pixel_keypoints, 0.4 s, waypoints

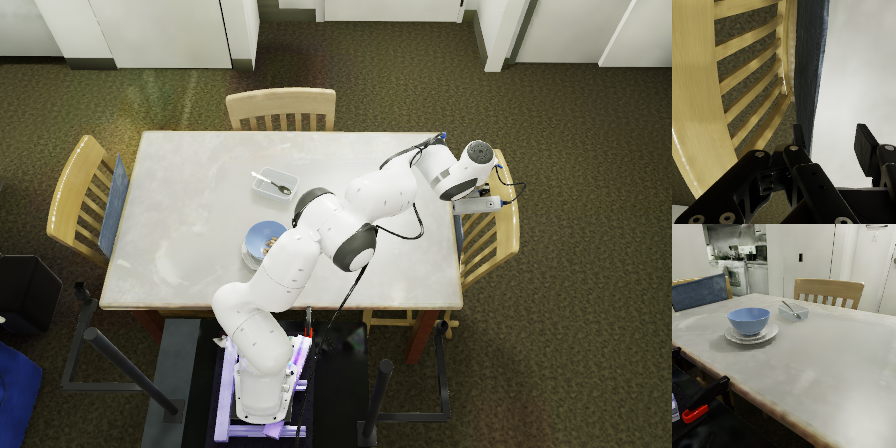R 401 -80 1643, 10 30 95, -99 6 9, 40. Camera 1563, 1 -54 -84

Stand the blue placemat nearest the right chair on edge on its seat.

done
